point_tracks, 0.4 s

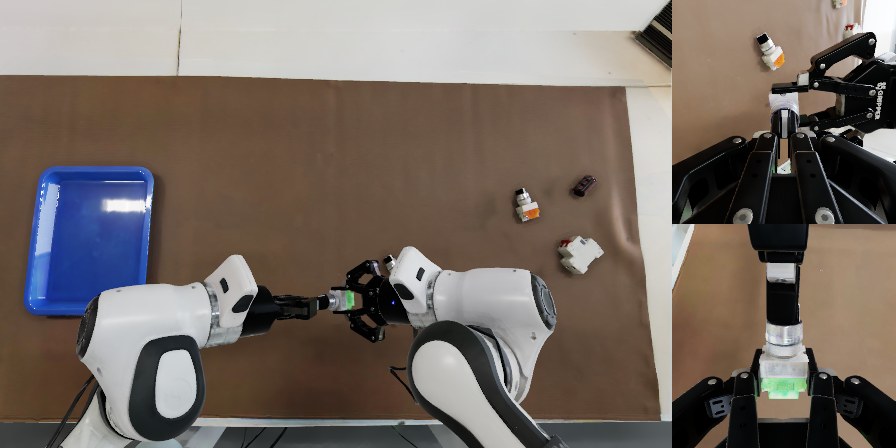R 7 140 685, -72 14 68, -6 -99 14, 38. L -30 139 649, 72 8 69, 69 -6 -72, 9. Camera 875, 2 -14 -99
0: (393.1, 299.9, 0.603)
1: (340.8, 316.0, 0.681)
2: (338.7, 284.1, 0.689)
10: (259.2, 309.1, 0.567)
11: (324.1, 304.3, 0.639)
12: (313.3, 302.7, 0.660)

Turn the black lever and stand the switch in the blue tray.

0: (392.8, 300.3, 0.603)
1: (339.8, 305.8, 0.684)
2: (339.1, 294.7, 0.686)
10: (257.9, 309.1, 0.567)
11: (319.7, 299.1, 0.646)
12: (314.9, 308.0, 0.654)
